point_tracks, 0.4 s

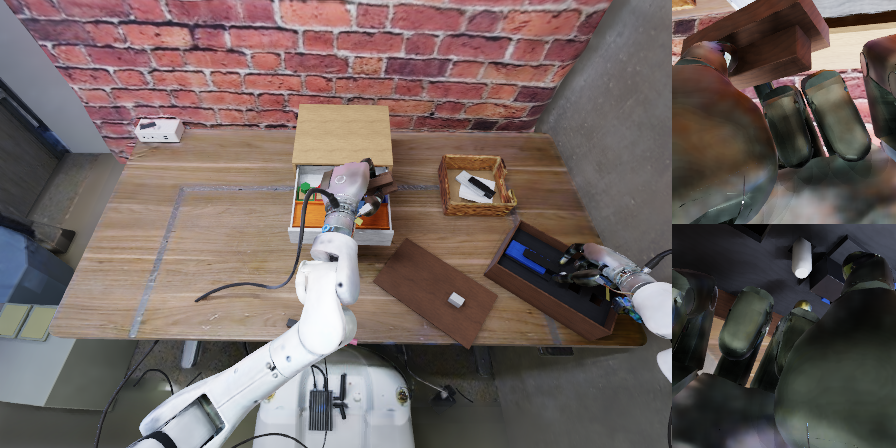R 557 115 811, -44 17 88, -62 65 -44, 40, tips 40 -136 242, 41 -186 242, 32 -140 150, 53 -143 143, 67 -149 120. L 87 -85 703, 53 -8 84, -39 -91 16, 16, tips -4 152 235, -5 181 234, 4 149 142, 22 154 133, 41 162 118. Camera 833, 0 -52 -85
0: (618.4, 267.5, 0.705)
1: (564.2, 261.7, 0.824)
2: (556.5, 279.0, 0.798)
3: (0.040, -0.136, 0.242)
4: (0.041, -0.186, 0.242)
5: (0.032, -0.140, 0.150)
6: (0.053, -0.143, 0.143)
7: (0.067, -0.149, 0.120)
10: (348.2, 182.9, 0.602)
11: (372.8, 176.9, 0.706)
12: (379.7, 191.9, 0.700)
13: (-0.004, 0.152, 0.235)
14: (-0.005, 0.181, 0.234)
15: (0.004, 0.149, 0.142)
16: (0.022, 0.154, 0.133)
17: (0.041, 0.162, 0.118)

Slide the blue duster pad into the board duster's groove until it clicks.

0: (611.5, 266.6, 0.719)
1: (559.5, 260.4, 0.839)
2: (551.1, 278.4, 0.811)
3: (0.040, -0.136, 0.241)
4: (0.042, -0.186, 0.242)
10: (348.0, 182.8, 0.602)
11: (374.3, 180.3, 0.705)
12: (378.1, 188.5, 0.701)
13: (-0.005, 0.152, 0.235)
14: (-0.005, 0.180, 0.234)
